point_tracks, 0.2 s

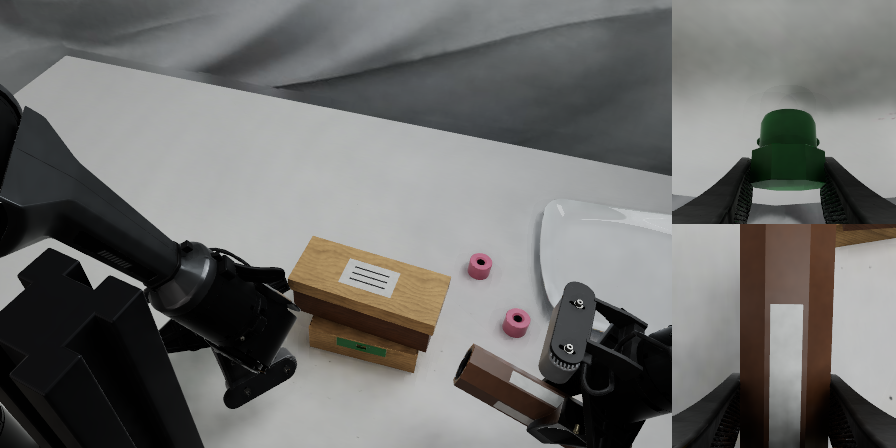R 200 172 532, -41 48 78, 45 -64 63, 42. L -153 104 680, -39 8 92, -84 39 -39, 35. Camera 616, 0 -70 -72
0: (659.2, 372.5, 0.438)
1: (542.7, 436.9, 0.512)
2: (557.0, 381.1, 0.551)
10: (229.0, 318.1, 0.570)
11: (185.6, 321.6, 0.669)
12: (228.6, 300.9, 0.691)

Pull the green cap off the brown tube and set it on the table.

0: (659.3, 372.5, 0.438)
1: (544.1, 431.6, 0.516)
2: (555.9, 385.7, 0.548)
10: (230.3, 317.9, 0.571)
11: (190.8, 318.2, 0.673)
12: (225.4, 301.6, 0.690)
